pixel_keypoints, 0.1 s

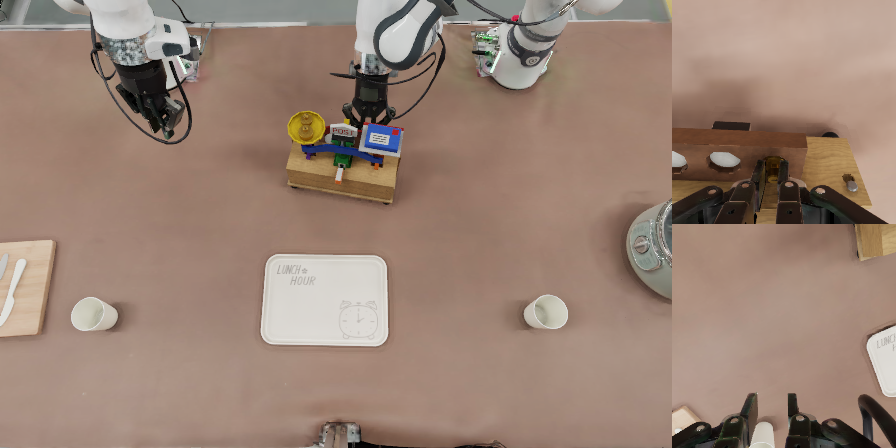R -343 -186 827, -9 55 83, 90 40 -16, 25. L 80 -219 1072, -3 75 66, 99 9 -6, 11. Camera 1050, -2 -33 -94

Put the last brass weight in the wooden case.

R310284500317352501338367499 L535305502534373502527372502
